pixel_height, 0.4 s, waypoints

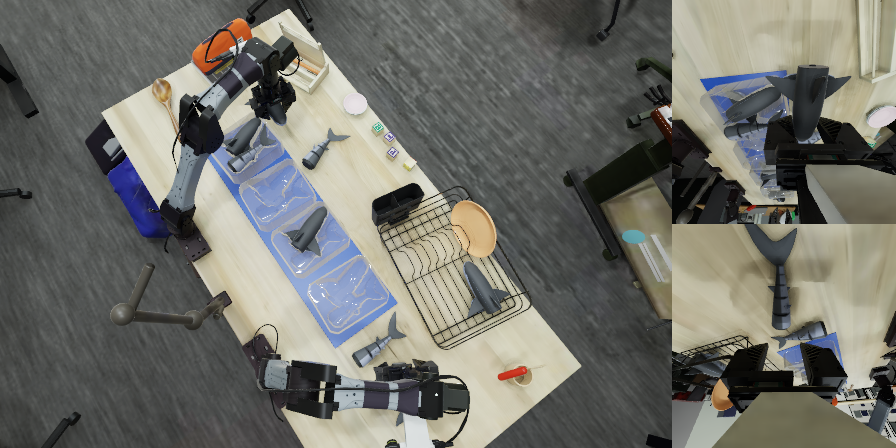R 170 1167 -42, -6 97 26, -99 -3 -10, 71. L -190 1158 717, -2 100 1, 89 1 46, 50. Camera 1258, 0 96 29, 100 0 0

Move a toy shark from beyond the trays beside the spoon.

R404371099451503491501 L256101116505454502459
